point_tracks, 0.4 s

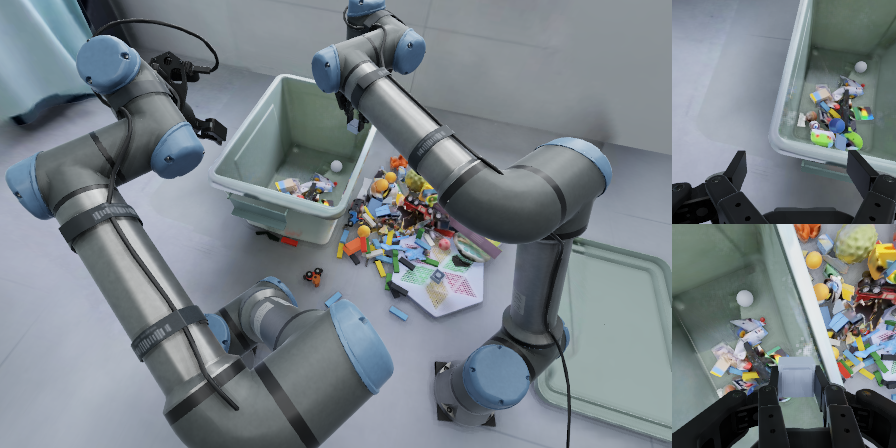R 53 -273 970, -2 56 83, 79 52 -33, 32. L -296 -185 777, 2 8 100, 99 11 -3, 88. Camera 980, 3 -56 -83
0: (359.0, 84.8, 0.870)
1: (348.0, 119.8, 0.978)
2: (363.3, 127.9, 0.961)
10: (173.9, 118.3, 0.657)
11: (224.4, 141.5, 0.775)
12: (176.0, 136.6, 0.778)

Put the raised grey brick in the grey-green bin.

0: (340.8, 88.5, 0.989)
1: (336.8, 121.5, 1.092)
2: (342.1, 124.3, 1.085)
